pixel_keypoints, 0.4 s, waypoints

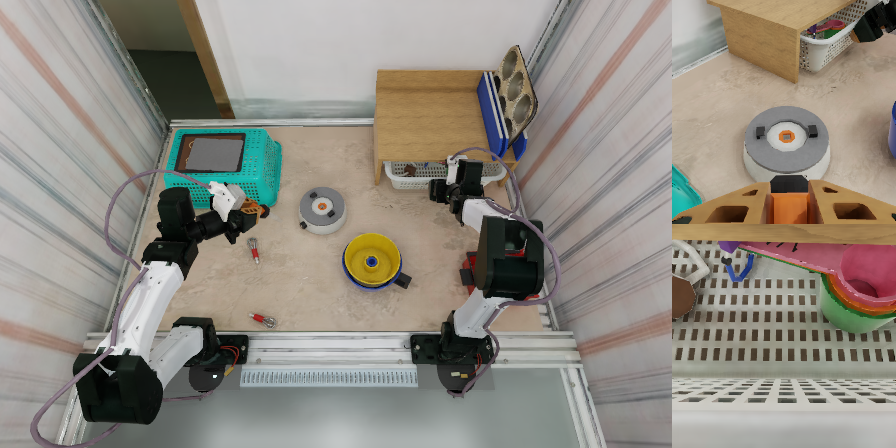R 320 -109 1068, 1 -30 95, 100 0 -2, 54. L -191 -38 866, 75 -36 56, 62 68 -39, 14. Camera 960, -1 -48 -88

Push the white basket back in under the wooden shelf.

R621453506597440505619440505 L372504500422480503418472497
